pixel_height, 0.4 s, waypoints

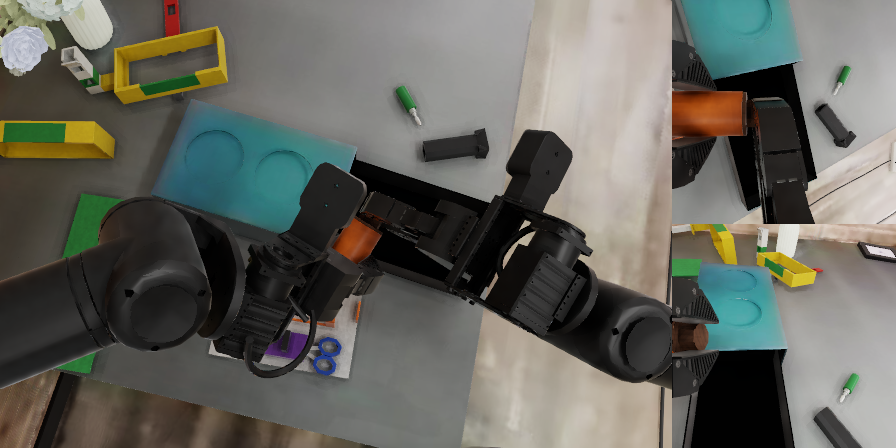R 53 739 259, -52 71 48, 70 67 -23, 26. L 14 759 212, 25 89 39, 83 0 -56, 43. Camera 901, 0 95 31, 100 0 0

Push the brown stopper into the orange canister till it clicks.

R381212163500500500490 L348255143500500500488
